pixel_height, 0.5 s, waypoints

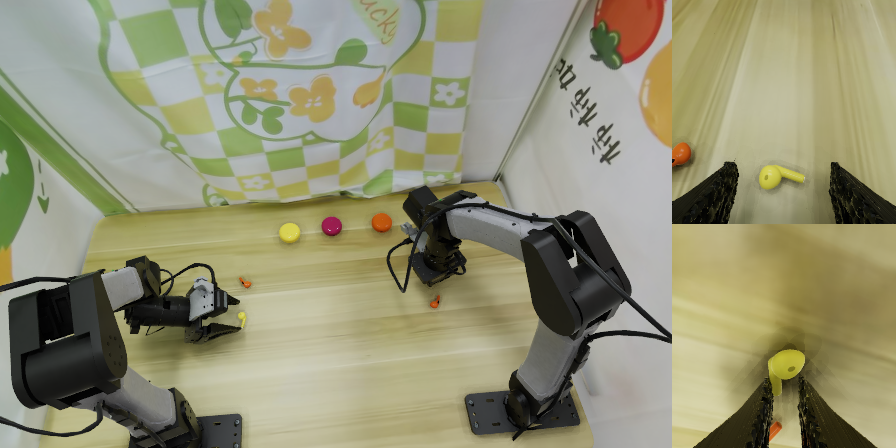R 204 842 376, 5 100 -6, 90 -2 43, 18. L -216 816 287, 81 57 13, 16 0 -99, 57. Camera 855, -1 85 53, 100 1 0

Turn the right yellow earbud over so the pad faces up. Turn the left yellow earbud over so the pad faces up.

R431270040526471519540
